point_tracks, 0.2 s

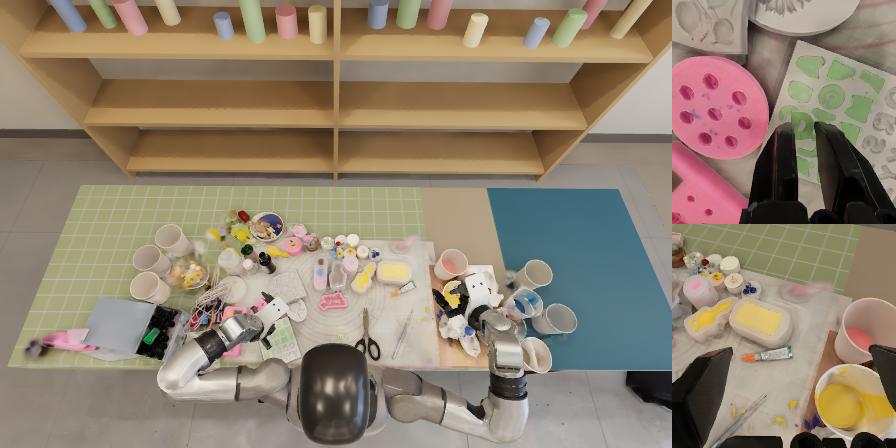R 282 154 837, -30 -38 87, 94 -28 20, 81. L -183 289 948, 20 29 94, 65 67 -34, 11. Camera 1024, 1 -45 -89
0: (483.1, 316.0, 0.732)
1: (432.0, 292.6, 0.827)
2: (467.7, 279.7, 0.847)
10: (252.6, 326.9, 0.835)
11: (274.1, 331.4, 0.942)
12: (267.5, 322.6, 0.953)

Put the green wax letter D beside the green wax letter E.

0: (483.0, 316.0, 0.732)
1: (431.9, 292.6, 0.826)
2: (467.6, 279.6, 0.847)
10: (260.6, 322.4, 0.829)
11: (280.3, 328.3, 0.935)
12: (277.4, 321.8, 0.943)
